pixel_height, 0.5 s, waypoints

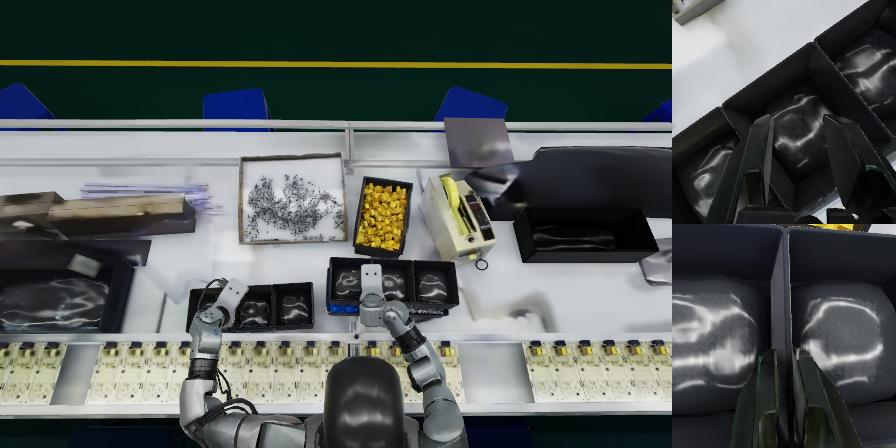R 109 1010 346, 9 78 62, 100 -8 -3, 7. L -229 1008 305, 31 77 56, 84 4 -53, 31. Camera 1131, 1 88 47, 100 -1 0

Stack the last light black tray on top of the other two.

R368288122500497501493 L228306122504431484501
